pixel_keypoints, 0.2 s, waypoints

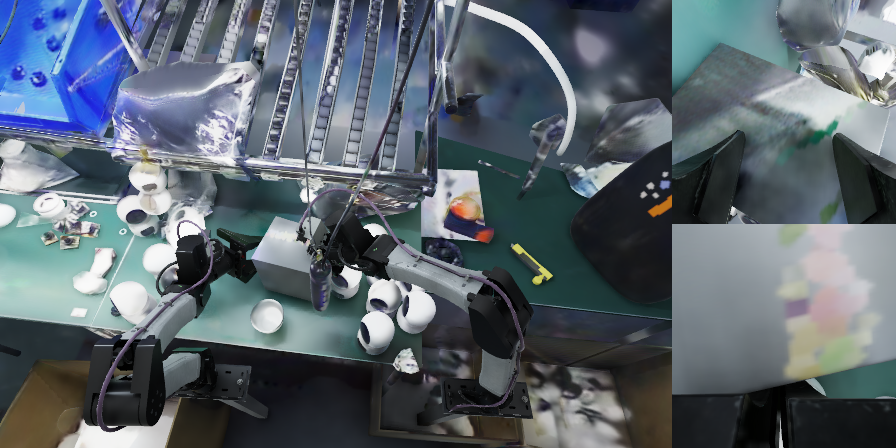R -46 101 950, -70 11 71, 38 -79 49, 0. L -197 69 966, 54 -40 74, 15 -82 -55, 72. Camera 983, 1 -53 -85

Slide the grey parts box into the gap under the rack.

R507551488469556481472547482 L389573479430522472429558471
